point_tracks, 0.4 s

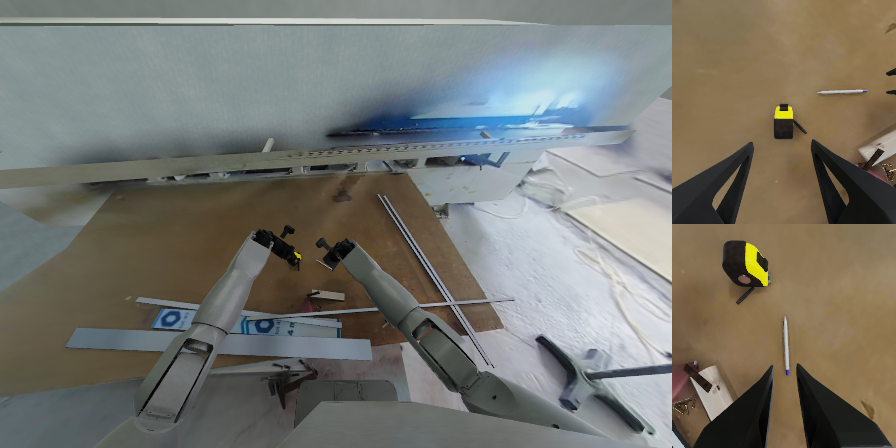R -39 178 927, -40 36 84, 57 -62 54, 27. L -237 128 911, 24 32 92, 82 44 -37, 69. Base. Camera 912, 0 -65 -76
0: (338.0, 254.6, 0.826)
1: (325.2, 263.6, 0.914)
2: (330.9, 256.6, 0.940)
10: (273.8, 244.9, 0.801)
11: (293.9, 255.0, 0.895)
12: (280.6, 245.9, 0.927)
base: (0.000, 0.000, 0.000)

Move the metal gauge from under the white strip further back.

0: (356.7, 269.3, 0.777)
1: (342.0, 276.6, 0.869)
2: (348.5, 269.4, 0.893)
10: (258.2, 254.9, 0.763)
11: (280.3, 265.0, 0.857)
12: (266.7, 255.2, 0.889)
base: (0.000, 0.000, -0.001)
